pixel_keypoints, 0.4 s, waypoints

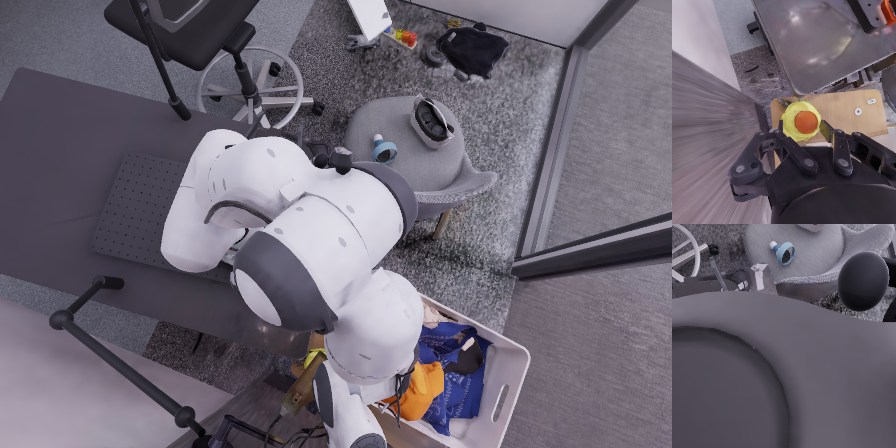R -42 381 933, -28 -1 96, 63 -75 18, 66. Camera 1094, 0 -25 -97

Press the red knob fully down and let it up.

R494753502473742502493704501
